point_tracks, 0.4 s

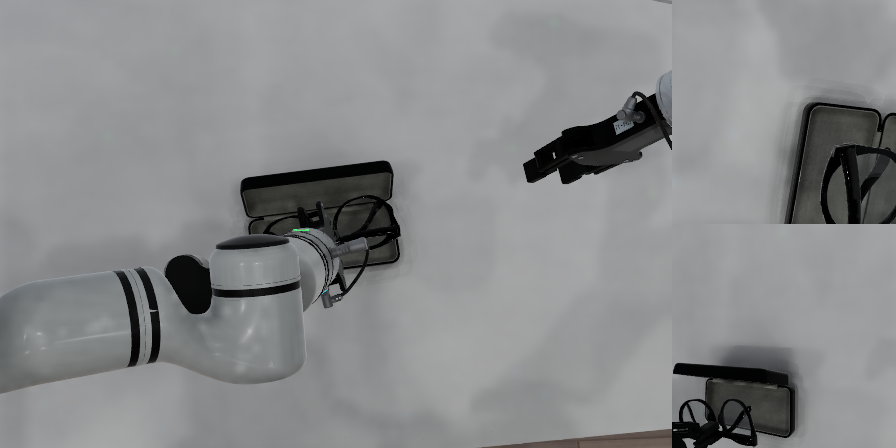R 205 -51 789, -52 32 79, 84 0 55, 40. L -6 19 862, 13 -9 99, -28 -96 -5, 6. Camera 924, 0 -27 -96
0: (661.7, 115.4, 0.694)
1: (533.2, 168.1, 0.773)
2: (577.5, 170.5, 0.805)
10: (311.9, 258.5, 0.744)
11: (326.7, 231.0, 0.862)
12: (333.8, 255.0, 0.863)

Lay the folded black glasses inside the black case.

0: (661.6, 115.5, 0.694)
1: (532.9, 168.2, 0.773)
2: (577.7, 170.7, 0.806)
10: (312.2, 262.2, 0.767)
11: (324.6, 234.9, 0.884)
12: (328.4, 253.5, 0.886)
